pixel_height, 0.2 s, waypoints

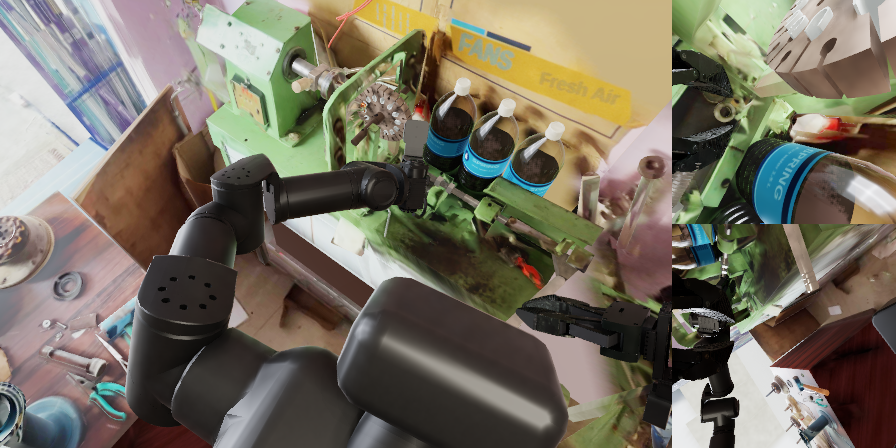R 309 705 244, -72 54 43, -69 -49 -54, 26. L 171 905 667, 10 72 69, 99 -1 -14, 39. Camera 1067, 0 87 49, 100 0 0

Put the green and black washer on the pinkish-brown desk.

R525307362500500500501 L405172159500500500501
